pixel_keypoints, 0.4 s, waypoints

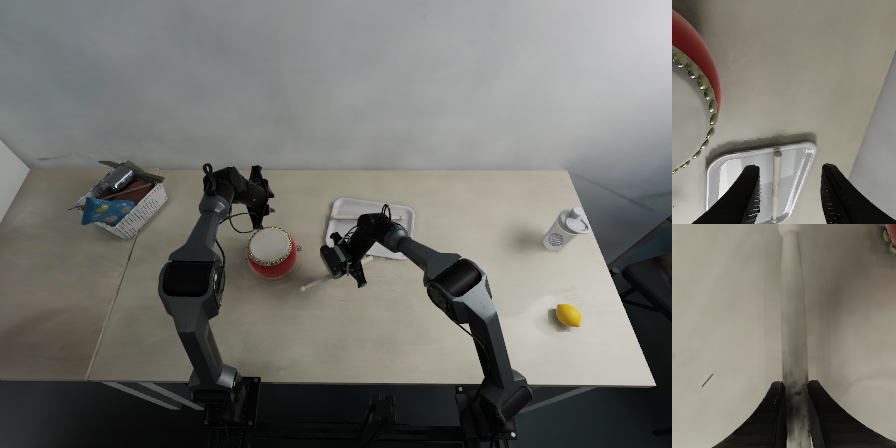R 3 134 1064, -38 60 71, -45 -79 42, 14. L -180 -58 1042, 30 15 94, -6 -98 18, 35. Camera 1022, -1 -55 -84

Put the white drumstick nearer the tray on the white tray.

R547490528527523540526513534 L411453500434452501434485499
